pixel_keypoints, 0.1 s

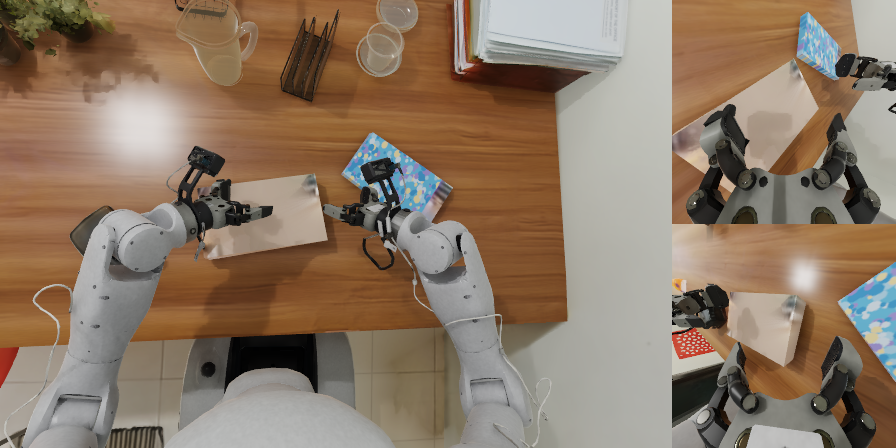R 15 -50 808, -72 -37 59, 69 -27 67, 111. L -178 -51 774, 61 -31 73, 79 34 -51, 111. Camera 921, 16 -9 -98

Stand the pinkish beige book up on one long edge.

R540478494475468495514448495 L349490487420475495379455491
